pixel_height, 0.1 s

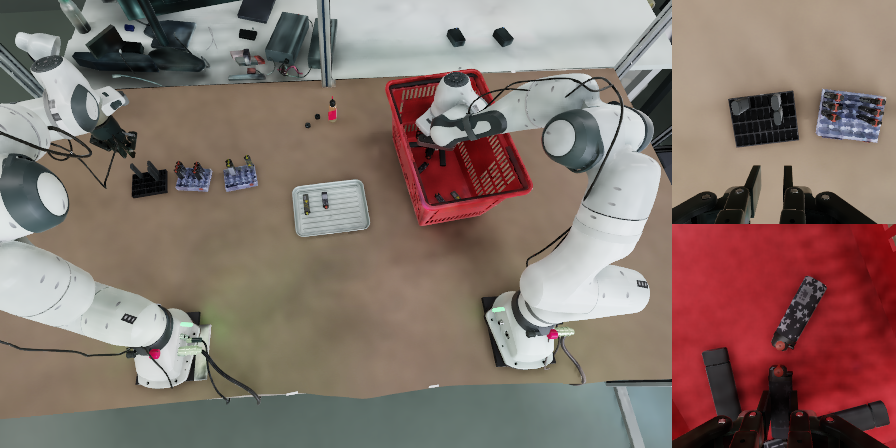R 335 1141 805, 0 100 1, -98 -1 22, 19. L -661 953 667, 0 100 0, 100 0 7, 22. Camera 1166, -1 91 41, 100 1 0

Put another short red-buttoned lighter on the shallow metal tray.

R434141085499500500481 L128153213500500500499
